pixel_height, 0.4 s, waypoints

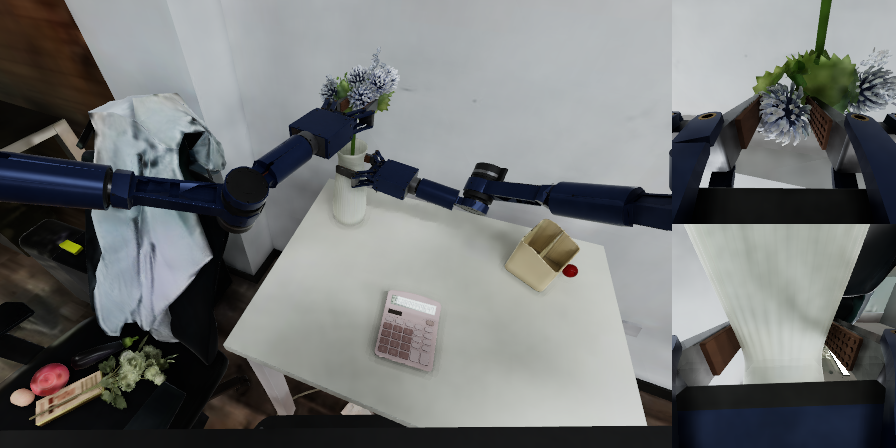R 26 487 683, -85 0 52, -52 0 -85, 69. L 53 302 622, 55 2 83, -83 2 55, 44. Base. Camera 678, 0 73 69, 100 0 0

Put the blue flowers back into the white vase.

R346161191500500500489 L361119341500500500489 B500500500
